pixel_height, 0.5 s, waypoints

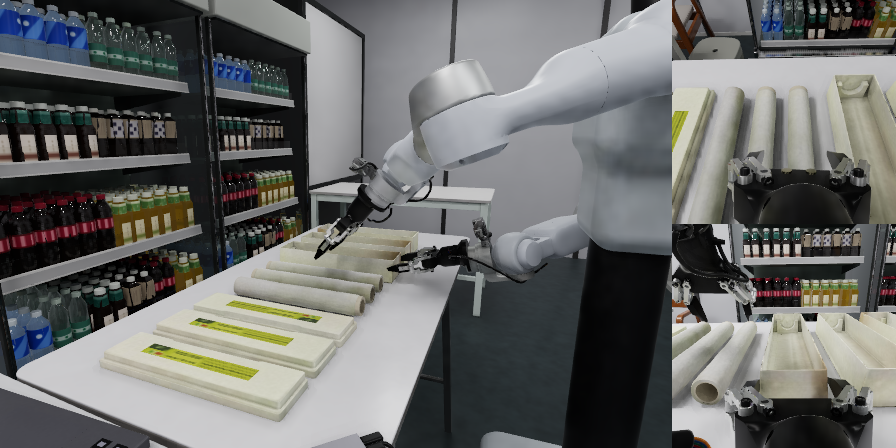R 145 317 971, -89 26 38, 39 0 92, 85. L -30 269 914, -58 77 24, 40 1 92, 81. Camera 353, 0 21 98, 100 1 0

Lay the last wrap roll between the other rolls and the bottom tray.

R413263044500499500502 L335228152501500500505
